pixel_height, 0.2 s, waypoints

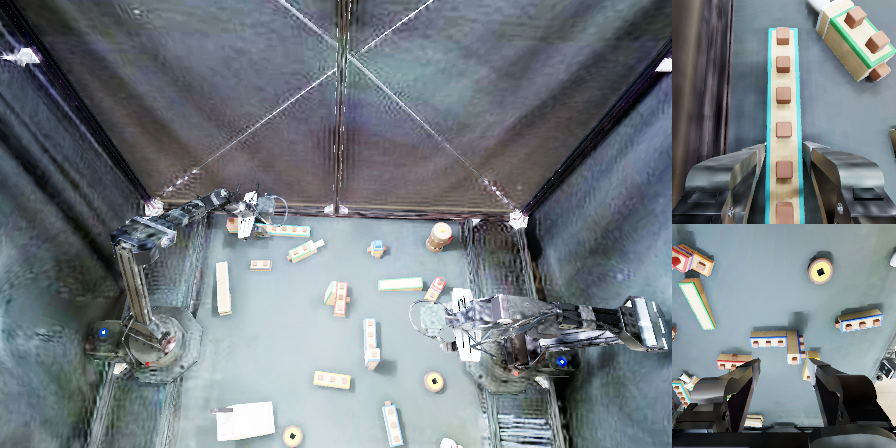R 266 981 212, -30 95 1, -3 0 -100, 46. L -191 1229 592, 55 83 -4, -7 0 -100, 31. Camera 1246, 2 90 44, 100 -2 0

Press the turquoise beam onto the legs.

R445333265500500500501 L268228019500500500469
